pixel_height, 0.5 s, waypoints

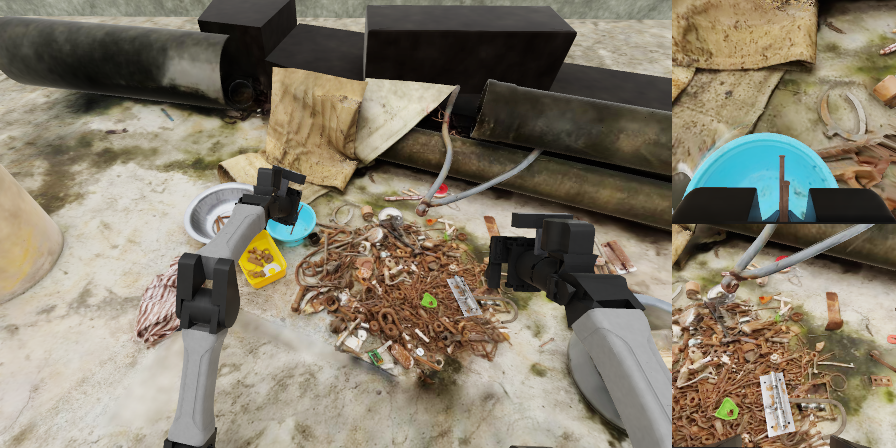R 350 617 377, 2 68 74, 100 0 -2, 74. L -130 766 664, 34 68 65, 89 0 -46, 5. Camera 848, -1 76 64, 100 1 0

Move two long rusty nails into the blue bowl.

R506276231500500500500 L292217060504494498495
